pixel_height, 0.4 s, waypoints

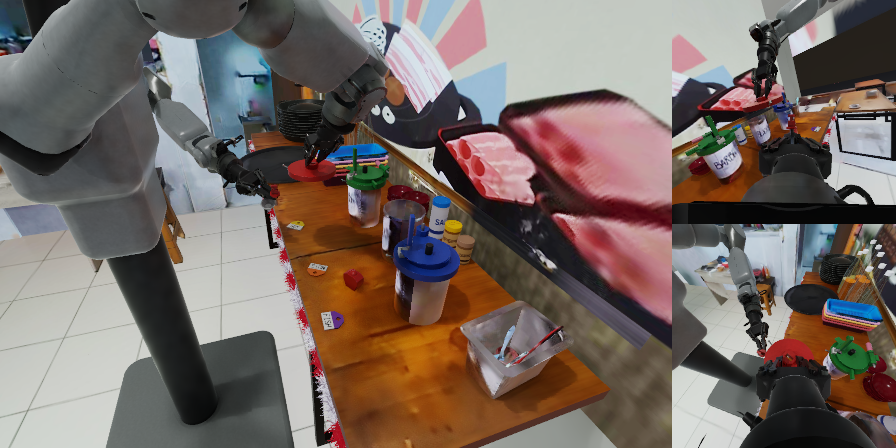R -63 317 807, -36 77 54, 84 1 54, 32. L -172 419 813, 77 18 -61, -63 24 -74, 9. Camera 590, 0 53 85, 100 1 0

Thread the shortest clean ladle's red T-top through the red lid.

R311164267500476499468 L287203177464511496491
